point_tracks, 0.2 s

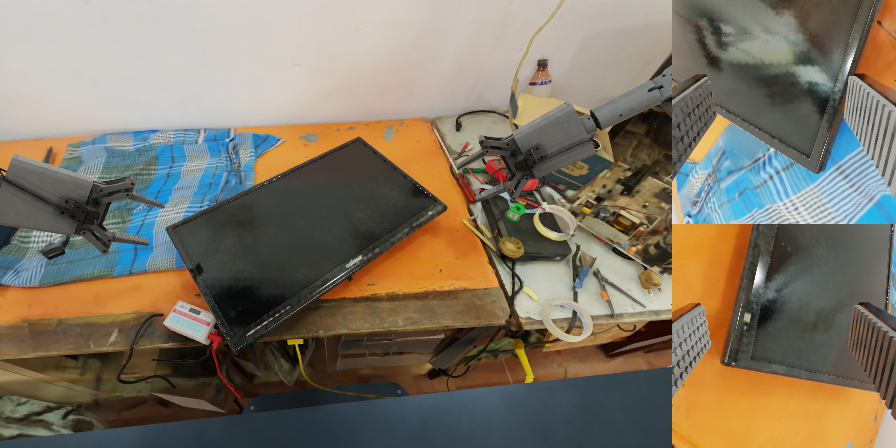R 272 -85 650, -74 40 53, -58 -79 -21, 69. L -339 -2 587, 66 25 70, -42 90 8, 65. Base. Head -6 53. Camera 634, 1 -61 -80
0: (533.3, 150.9, 0.586)
1: (480.5, 199.6, 0.659)
2: (459.0, 163.8, 0.640)
10: (69.2, 203.5, 0.502)
11: (142.4, 243.7, 0.590)
12: (159.9, 201.8, 0.584)
base: (0.000, 0.000, 0.000)
head: (-0.099, 0.919)

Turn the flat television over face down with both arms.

0: (529.1, 153.8, 0.590)
1: (476.7, 200.8, 0.668)
2: (455.4, 165.8, 0.641)
10: (72.3, 208.7, 0.505)
11: (144.5, 247.0, 0.596)
12: (162.8, 205.4, 0.583)
head: (-0.099, 0.918)
